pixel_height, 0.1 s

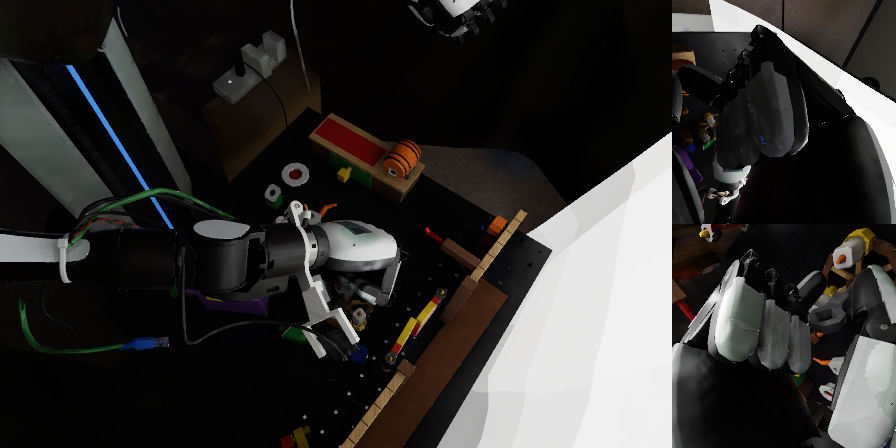R 23 604 206, -4 100 2, -87 -3 -49, 21, tips 38 95 69, 40 49 74, 24 75 5, 40 72 -8, 55 71 -20. L 136 428 547, -18 98 10, 73 20 -65, 0, tips 20 -84 76, 18 -57 77, 14 -73 18, 31 -74 7, 48 -74 -3. Camera 665, 0 88 48, 100 0 0

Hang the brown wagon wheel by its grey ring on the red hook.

R353291104497498496506t500499500i500501500 L435024237t500500500m500500500
